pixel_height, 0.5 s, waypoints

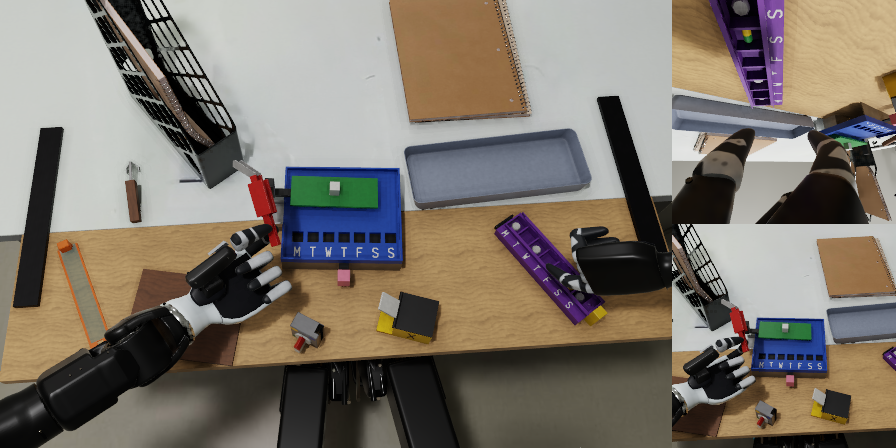R 305 792 322, -45 71 54, -81 -6 -59, 44, tips 9 39 211, 15 96 203, -3 54 137, -25 64 135, -47 75 135. L -80 723 334, 53 -54 66, 37 84 39, 7, tips 9 64 194, 17 125 183, 25 88 133, 47 95 126, 69 106 120. Camera 891, 0 91 42, 100 0 0

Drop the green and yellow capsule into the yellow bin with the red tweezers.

R560235164495501504497 L295224176492494482493t500500500i500500500
